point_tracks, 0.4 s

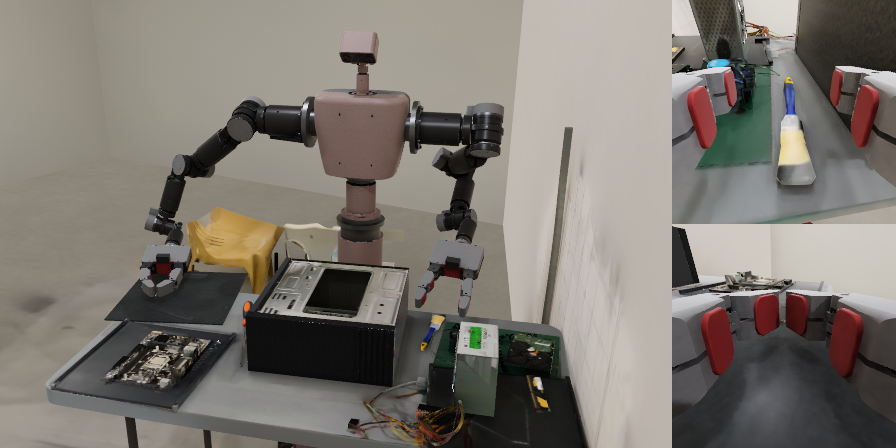R -544 204 1981, 4 44 -90, -100 2 -4, 9. L 288 227 1828, -35 59 -72, -93 -13 35, 106. Camera 912, 0 -94 -34
0: (162.4, 271.9, 2.088)
1: (159.5, 291.9, 1.981)
2: (149.9, 292.1, 1.980)
10: (449.9, 277.8, 1.915)
11: (417.8, 302.2, 1.850)
12: (462.5, 310.1, 1.806)

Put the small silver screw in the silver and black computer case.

0: (162.0, 267.6, 2.085)
1: (158.8, 287.1, 1.977)
2: (149.4, 287.3, 1.976)
10: (450.0, 277.8, 1.914)
11: (417.9, 302.3, 1.850)
12: (462.6, 310.1, 1.806)
